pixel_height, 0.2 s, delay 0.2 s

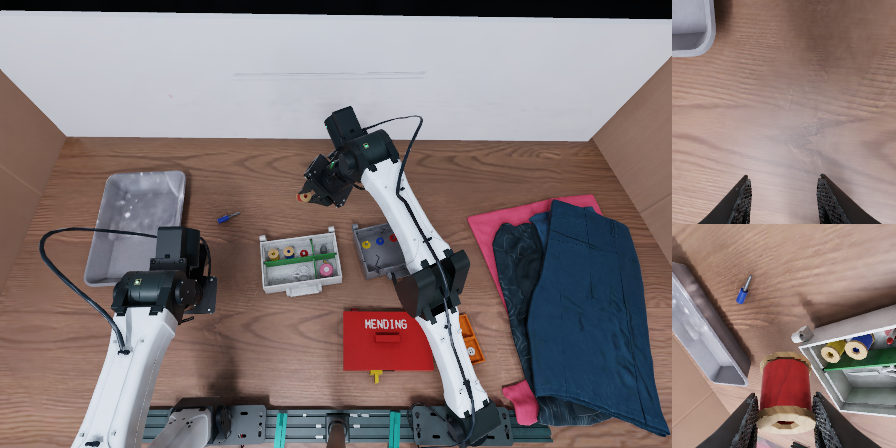R -55 687 417, -62 78 7, 69 59 -42, 25. L -276 704 192, -23 94 24, 97 22 5, 30. Camera 876, 1 89 45, 100 -1 0

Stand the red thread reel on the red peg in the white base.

R304204193476530494494 L193295172500500500499
